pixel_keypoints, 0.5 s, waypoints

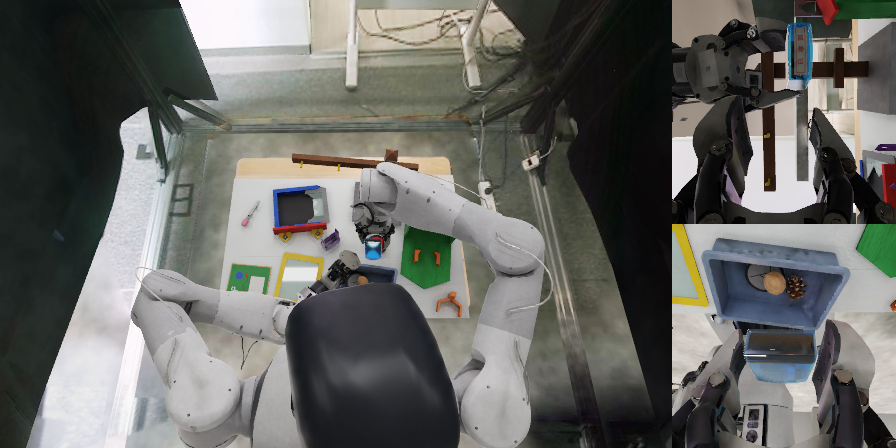R 105 49 1105, -1 55 83, 100 4 -2, 52. L 49 97 1070, 71 -65 27, 0 39 92, 46. Camera 1239, -1 -39 -92

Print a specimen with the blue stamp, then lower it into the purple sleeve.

R538480493528516494538517494 L487598500517557496518547503
